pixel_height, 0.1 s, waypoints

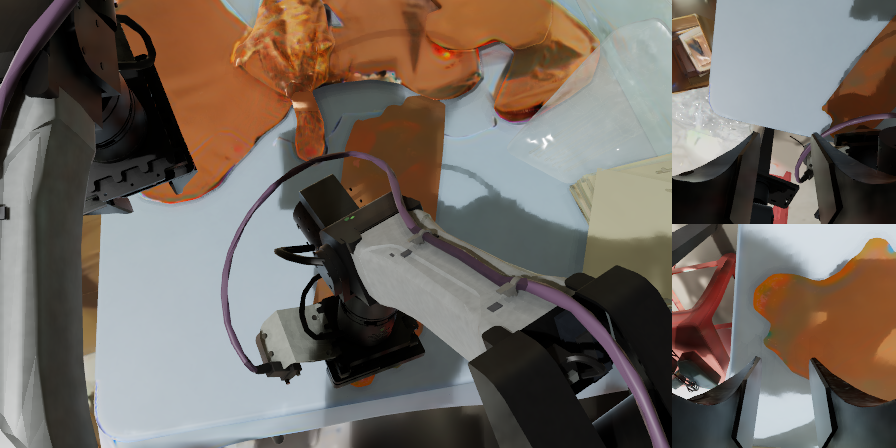R 13 682 245, -12 99 -6, -38 1 93, 40. L -193 437 303, -18 89 43, 92 0 39, 41. Camera 721, -6 86 51, 100 7 0

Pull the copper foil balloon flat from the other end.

R399320102501500500501 L148188285500500500499
